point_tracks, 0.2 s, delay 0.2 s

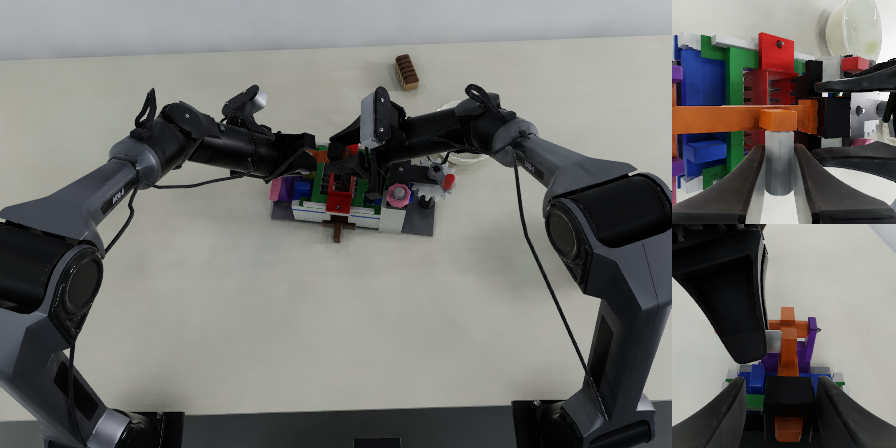R 2 -107 792, -86 11 50, 10 -92 39, 40. L -48 -91 790, 67 9 74, 74 -18 -65, 15. Camera 830, -2 -40 -92
0: (410.6, 138.3, 0.732)
1: (335.5, 171.1, 0.780)
2: (339.5, 136.9, 0.804)
10: (241.3, 149.2, 0.701)
11: (312.5, 161.4, 0.779)
12: (296.6, 167.1, 0.801)

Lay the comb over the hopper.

0: (429.8, 133.9, 0.721)
1: (352.2, 166.5, 0.770)
2: (356.4, 132.0, 0.793)
10: (241.3, 149.1, 0.701)
11: (309.1, 162.6, 0.783)
12: (299.9, 165.9, 0.796)
